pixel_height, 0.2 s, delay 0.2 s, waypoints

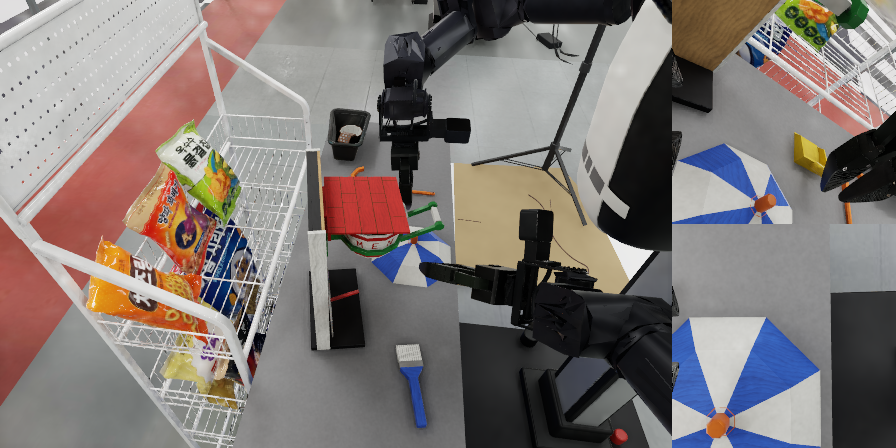R 159 662 720, 13 99 -2, -16 0 -99, 32. L 170 617 490, -59 49 64, 80 49 35, 33. Camera 763, -1 71 70, 100 1 0

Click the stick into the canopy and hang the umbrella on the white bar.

R397185099499500503492 L430256126511491482501
